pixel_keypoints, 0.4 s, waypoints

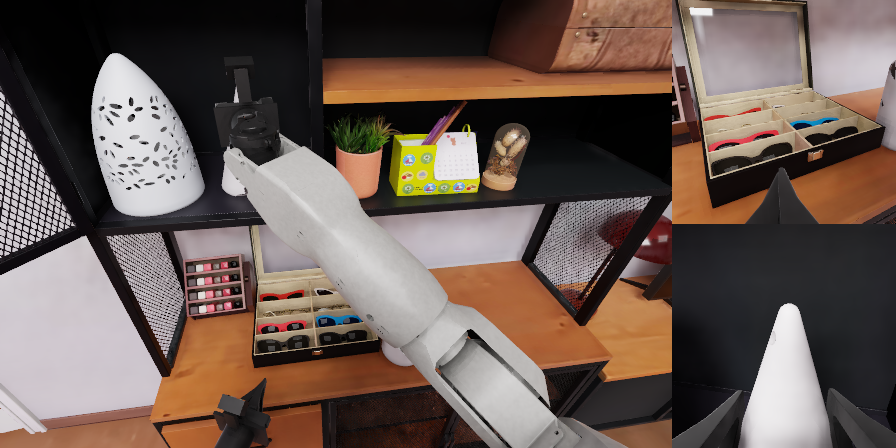R -174 -214 631, -30 -54 79, 95 -17 25, 51. L -150 331 682, 29 -55 78, 96 17 -23, 0. Base. Camera 813, 1 -82 -58

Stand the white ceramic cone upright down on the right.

R415360494402333505418330488 L397833500 B500500500
